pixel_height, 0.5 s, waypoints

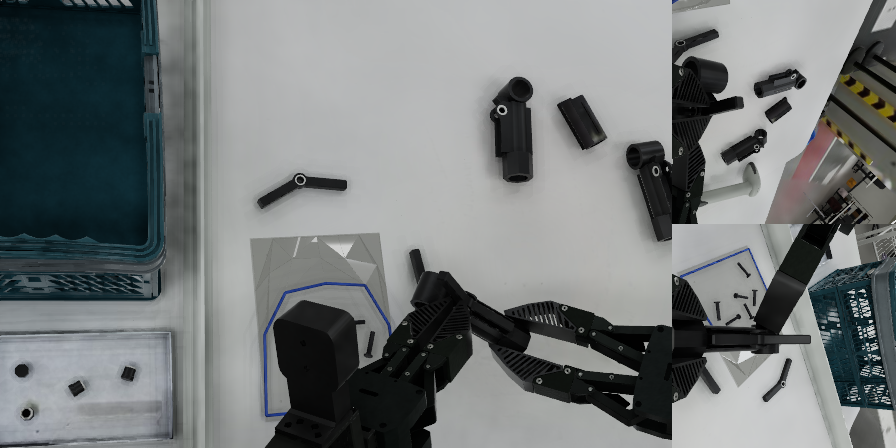R 348 746 126, -76 55 34, 42 3 91, 30. L 279 711 135, 64 39 66, 70 -64 -30, 7. Camera 846, 23 93 28, 97 -24 0

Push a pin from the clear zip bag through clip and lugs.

R509338100500499501470 L450321135499500501493
